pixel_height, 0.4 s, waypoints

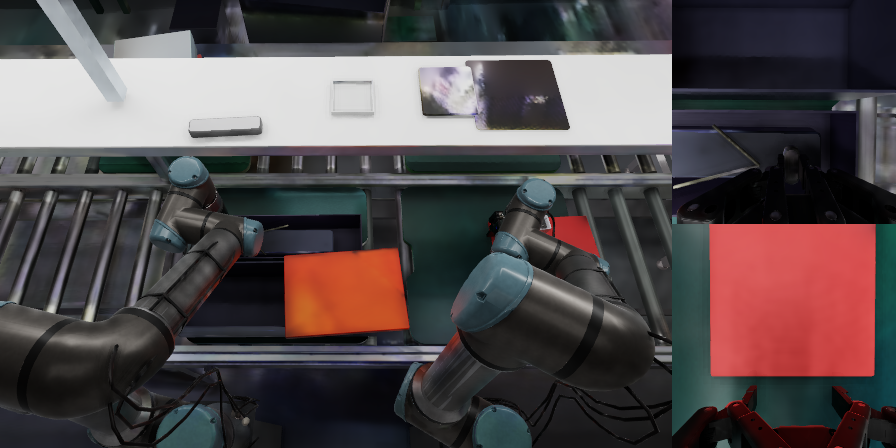R 416 1115 473, 0 100 0, 4 0 -100, 86. L -324 1059 500, 0 100 0, -100 0 0, 20. Camera 1153, -2 89 45, 100 2 0

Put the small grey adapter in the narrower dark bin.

R494251037501500500500 L226239072500500500484
